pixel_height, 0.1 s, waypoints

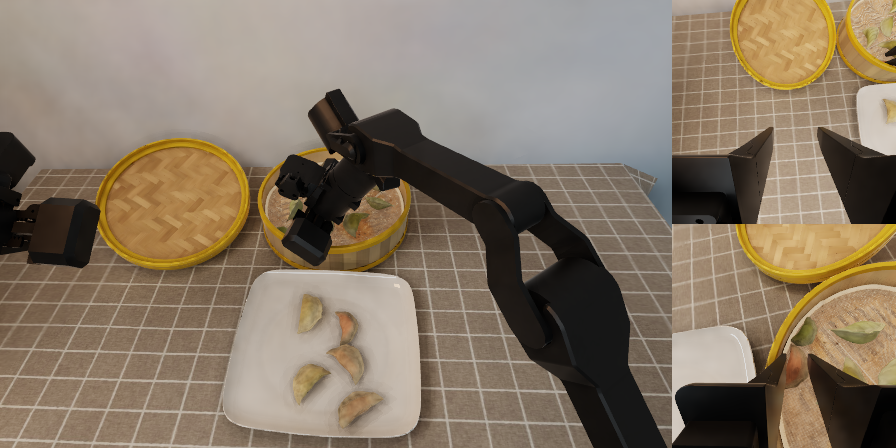R -69 477 446, -56 82 14, 28 3 96, 19. L -325 333 299, 6 87 50, 99 0 -11, 41. Camera 545, -2 72 69, 100 3 0

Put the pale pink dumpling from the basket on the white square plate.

R299234058500500500501 L054243212500499500500
